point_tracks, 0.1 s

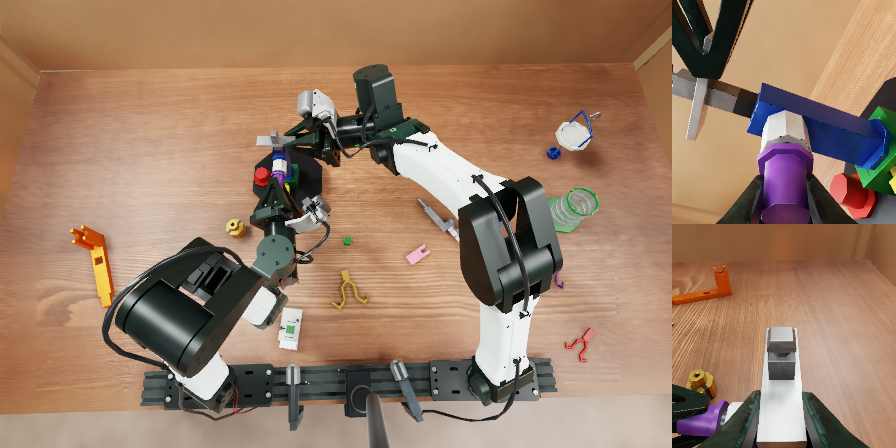R -84 -154 687, -96 8 27, 2 -95 32, 20. L -114 -74 720, -10 -92 38, 40 31 86, 20. Camera 785, -1 -32 -95
0: (353.4, 131.8, 0.654)
1: (290.2, 150.6, 0.680)
2: (291.4, 131.9, 0.693)
10: (280.1, 243.8, 0.674)
11: (282.8, 190.2, 0.737)
12: (271.9, 182.0, 0.703)

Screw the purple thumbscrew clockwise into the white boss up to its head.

0: (353.4, 132.0, 0.654)
1: (290.4, 147.7, 0.683)
2: (291.3, 135.0, 0.691)
10: (280.1, 243.8, 0.674)
11: (287.9, 193.9, 0.754)
12: (266.1, 177.7, 0.686)
